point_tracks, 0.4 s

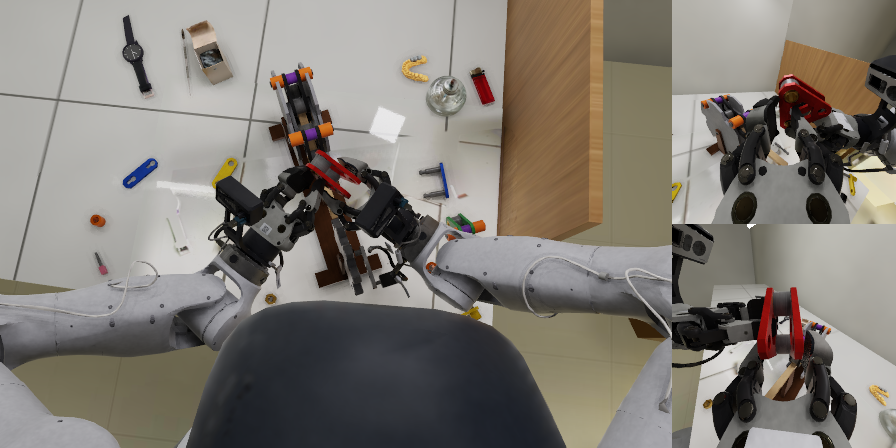R -7 -72 794, -81 -58 6, 58 -81 7, 51. L -32 -68 773, 61 -79 5, 74 55 -38, 15. Camera 1030, 0 -21 -98
0: (396.0, 222.3, 0.787)
1: (317.7, 195.1, 0.792)
2: (344.9, 157.8, 0.797)
10: (264.2, 242.4, 0.767)
11: (323.0, 184.4, 0.766)
12: (305.8, 172.1, 0.779)

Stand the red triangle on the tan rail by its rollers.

0: (395.7, 222.5, 0.788)
1: (321.3, 190.3, 0.794)
2: (341.0, 163.3, 0.798)
10: (264.2, 242.5, 0.767)
11: (319.3, 181.8, 0.769)
12: (309.4, 174.7, 0.777)
